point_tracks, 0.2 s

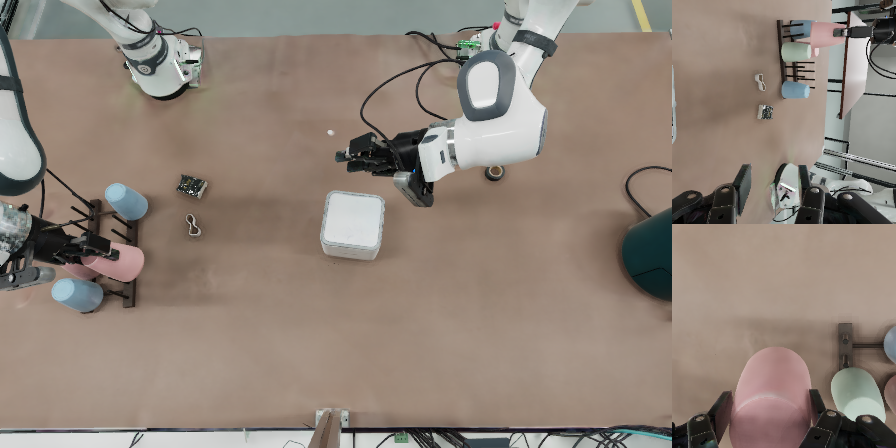R -495 72 847, 34 32 88, -93 23 28, 64. L 21 -126 796, -85 4 53, -51 -29 -81, 40. Camera 1054, -2 -35 -94
0: (46.6, 242.2, 0.741)
1: (117.8, 253.9, 0.835)
2: (87.2, 262.3, 0.858)
10: (403.1, 152.8, 0.733)
11: (339.0, 154.1, 0.772)
12: (353.8, 166.8, 0.820)

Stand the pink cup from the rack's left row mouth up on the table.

0: (51.3, 225.6, 0.748)
1: (117.7, 241.7, 0.838)
2: (103.6, 246.9, 0.855)
10: (378.8, 163.9, 0.751)
11: (315.7, 160.1, 0.779)
12: (329.2, 173.2, 0.830)
